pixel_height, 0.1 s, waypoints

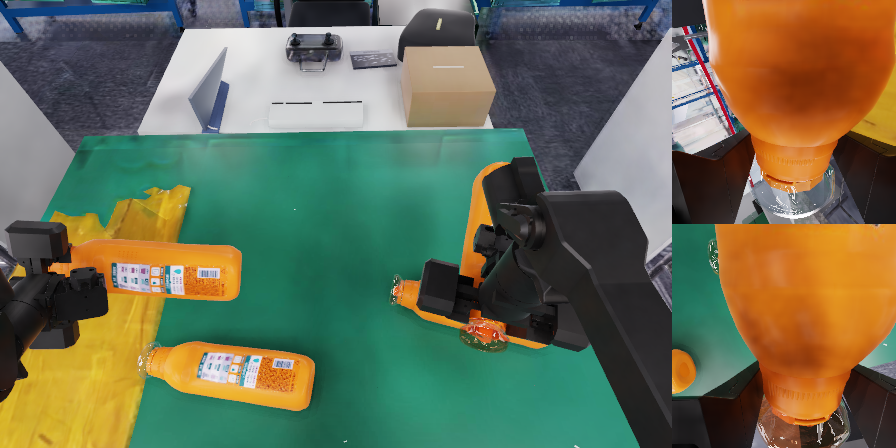R 184 500 199, 1 100 7, 96 1 -28, 45. L -416 514 303, -20 50 84, -15 83 -53, 47. Camera 726, -1 81 58, 100 2 0

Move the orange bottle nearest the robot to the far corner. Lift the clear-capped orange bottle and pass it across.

R439303197501463495455 L067263212500499501456
